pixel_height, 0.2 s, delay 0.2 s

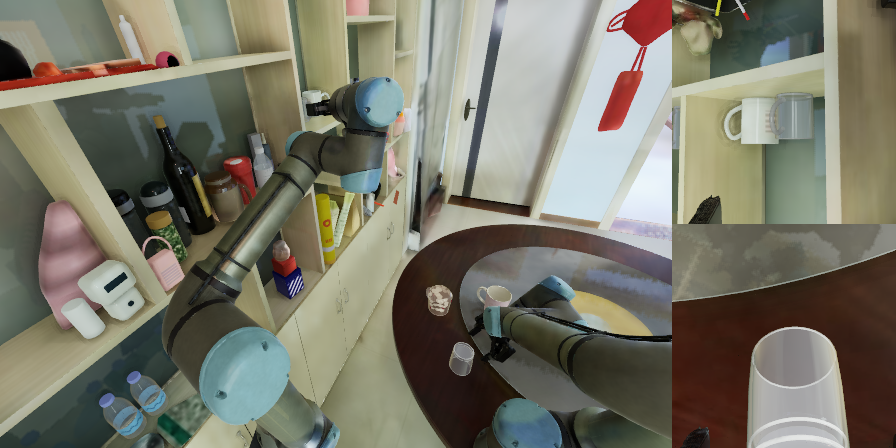R 379 872 552, -57 82 0, 1 0 -100, 88. L -26 148 786, -30 17 94, -95 0 -31, 87. Camera 977, -5 55 84, 100 9 0

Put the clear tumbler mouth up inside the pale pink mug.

R470352082500500500499 L331106828500500500501
